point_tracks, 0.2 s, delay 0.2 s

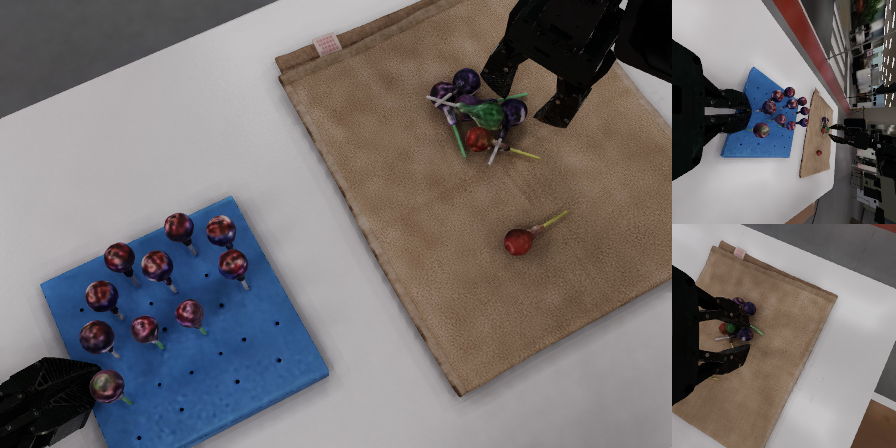R 184 -118 830, -6 32 95, 82 55 -13, 34. L -215 134 727, 52 -29 81, 74 63 -25, 0. Camera 745, 0 -41 -91
0: (559.3, 41.7, 0.717)
1: (498.2, 90.2, 0.834)
2: (544.7, 119.5, 0.827)
10: (-31.5, 446.9, 0.631)
11: (96.5, 385.3, 0.725)
12: (81.3, 369.8, 0.730)

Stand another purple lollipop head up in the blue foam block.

0: (556.7, 45.7, 0.723)
1: (496.6, 93.3, 0.840)
2: (543.2, 122.7, 0.833)
10: (-27.3, 459.5, 0.640)
11: (97.8, 400.4, 0.736)
12: (82.7, 385.2, 0.741)
